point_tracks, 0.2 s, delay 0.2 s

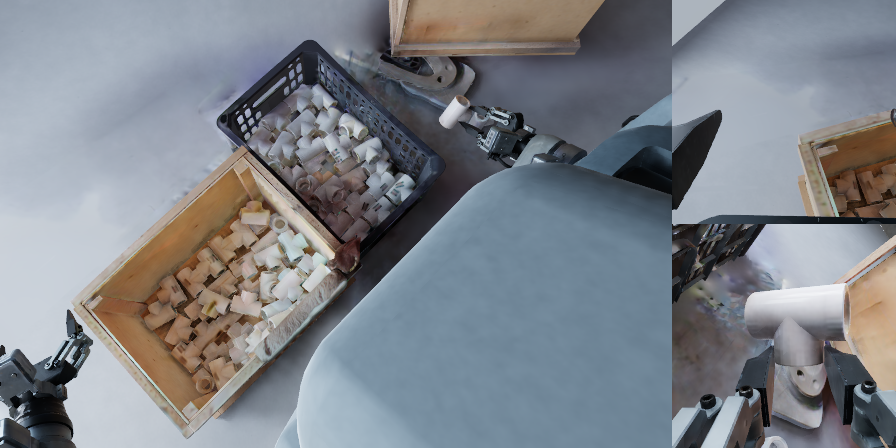R 260 -219 1075, -62 -52 59, 24 -84 -48, 33. L -435 150 779, -43 -58 69, 87 -48 12, 101. Camera 1188, 0 -21 -98
0: (514.8, 140.3, 1.004)
1: (461.4, 126.9, 1.088)
2: (470.9, 102.2, 1.062)
10: (39.7, 394.2, 0.696)
11: (74.9, 306.7, 0.786)
12: (-3.5, 349.1, 0.771)

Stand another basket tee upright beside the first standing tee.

0: (533.1, 144.7, 1.048)
1: (484.9, 122.3, 1.124)
2: (487.4, 113.7, 1.111)
